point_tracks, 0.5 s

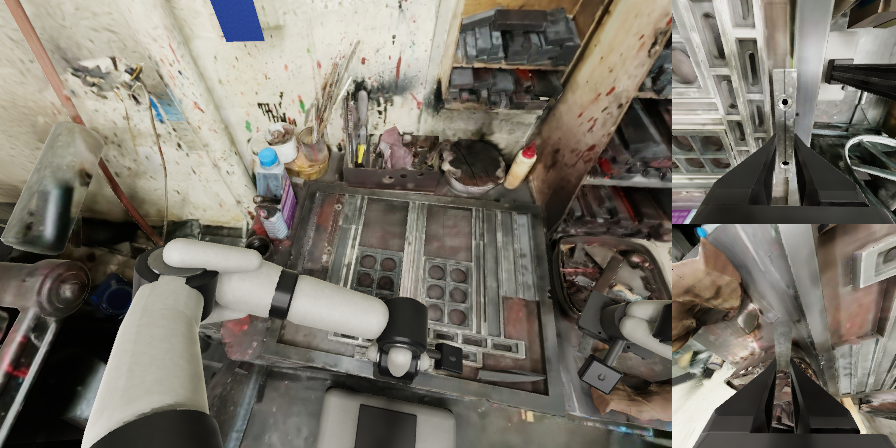R 471 189 611, 23 34 91, -82 -44 37, 15. L 109 258 642, 9 52 85, -19 85 -49, 20. Camera 735, -10 -50 -86
0: (631.6, 322.6, 0.501)
1: (604.3, 332.8, 0.604)
2: (583.0, 322.2, 0.617)
10: (396.6, 345.4, 0.540)
11: (391.3, 369.3, 0.632)
12: (393.5, 347.6, 0.652)

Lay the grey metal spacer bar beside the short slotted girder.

0: (592.5, 294.9, 0.515)
1: (563.9, 303.1, 0.625)
2: (552.2, 299.8, 0.630)
10: (398.2, 344.5, 0.538)
11: (393.9, 362.2, 0.636)
12: (394.9, 351.2, 0.646)
